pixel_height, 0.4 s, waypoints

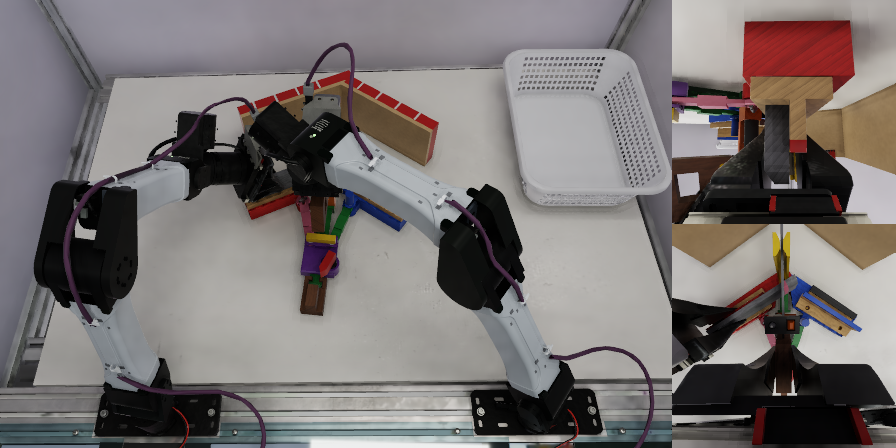R -52 799 535, 6 81 59, 100 -1 -10, 22. L -140 863 590, 79 50 35, -40 -1 92, 22. Camera 929, -3 87 50, 100 3 0

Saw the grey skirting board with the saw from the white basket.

R322184134502500499478 L276181066500500500478
